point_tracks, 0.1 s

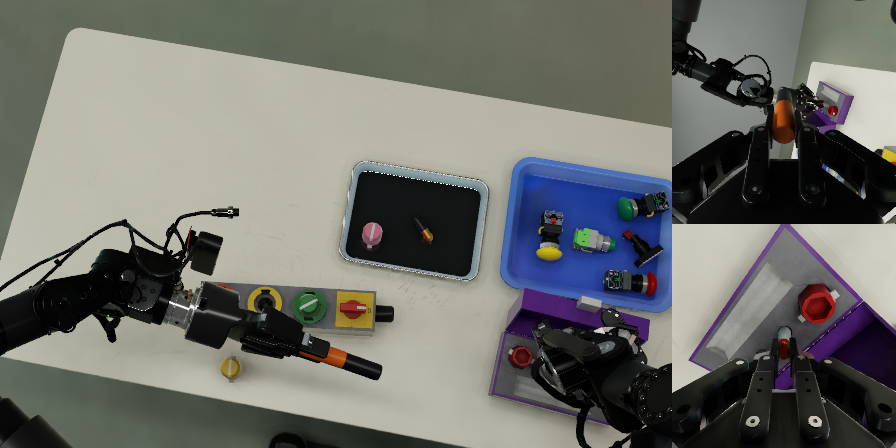R 340 216 1295, 16 18 97, -43 -87 23, 13. L -25 160 1057, 93 34 16, -28 35 89, 23. Camera 1374, 0 -25 -97
0: (563.8, 362.3, 1.178)
1: (560.9, 373.5, 1.291)
2: (550.4, 353.9, 1.299)
10: (226.1, 320.2, 1.038)
11: (311.8, 354.2, 1.076)
12: (320.7, 346.9, 1.038)

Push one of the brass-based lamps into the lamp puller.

0: (572.0, 362.4, 1.153)
1: (562.4, 367.7, 1.268)
2: (556.1, 355.6, 1.272)
10: (226.1, 320.2, 1.038)
11: (313.3, 353.0, 1.070)
12: (319.1, 348.2, 1.044)
